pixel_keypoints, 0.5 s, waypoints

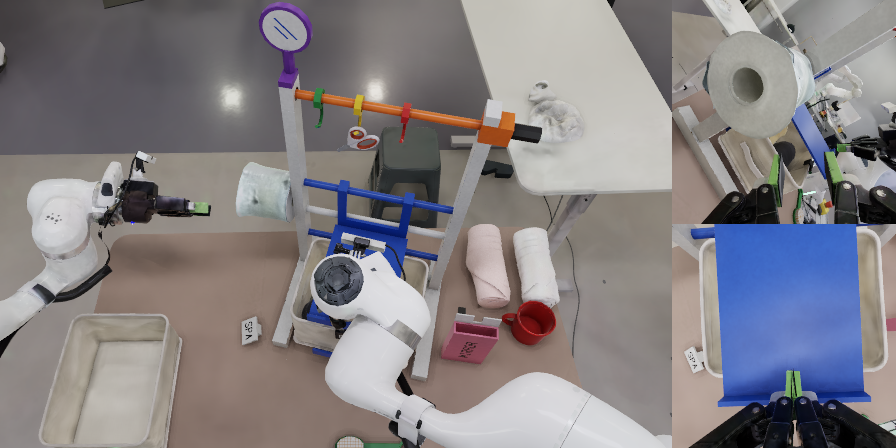R 31 160 1020, 9 24 97, 97 20 -14, 0. L -284 -32 1110, 99 5 12, 12 -11 -99, 40. Camera 1233, 0 -55 -84

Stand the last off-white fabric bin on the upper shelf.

R512611500511618500521622500 L281551386345567451335570436
